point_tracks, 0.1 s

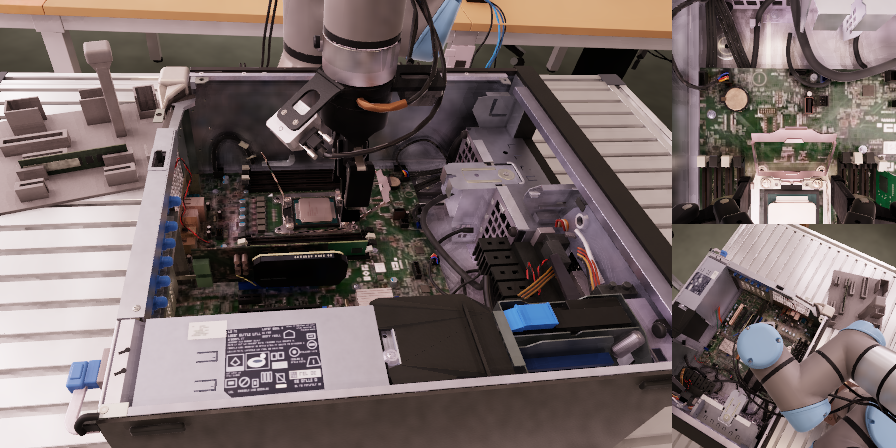R 12 -37 629, -6 69 72, 12 72 -68, 68. Camera 474, 7 -69 -72
0: (354.1, 114.0, 0.542)
1: (340.9, 172.3, 0.659)
2: (350.5, 219.7, 0.599)

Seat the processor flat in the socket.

0: (369.1, 112.6, 0.543)
1: (353.3, 171.1, 0.659)
2: (364.1, 218.5, 0.599)
